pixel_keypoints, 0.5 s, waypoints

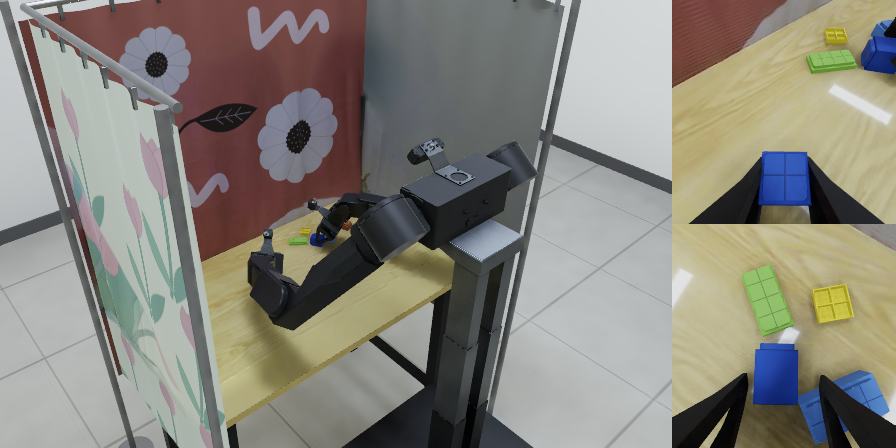R -50 41 2132, -51 61 61, 30 -54 78, 56. L -208 120 2019, 7 0 100, 100 6 -7, 31. Camera 1269, 0 -83 -56

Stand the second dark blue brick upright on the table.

R503487499482526500488511497 L429559500439555501433556499
